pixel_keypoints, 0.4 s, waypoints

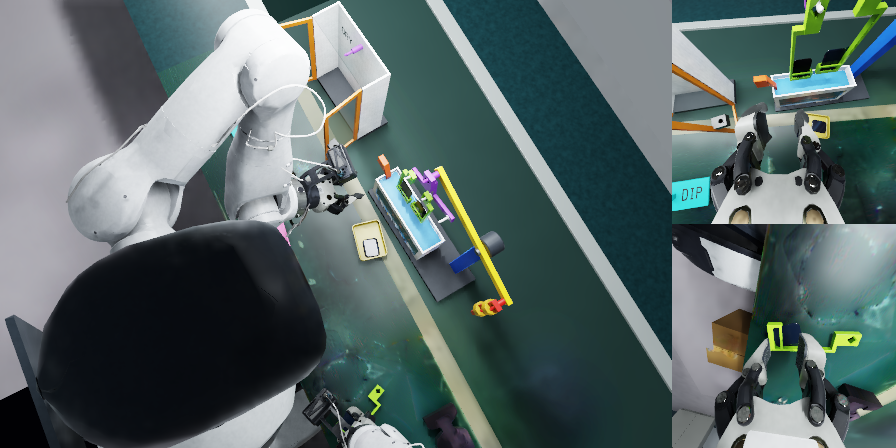R 28 447 1102, -22 14 97, 69 -68 25, 37. L 38 -80 1079, 78 -19 60, 39 90 -22, 34. Camera 1213, 0 -23 -97

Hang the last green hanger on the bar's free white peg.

R529812500507806500524783499 L452457525500467527490431528
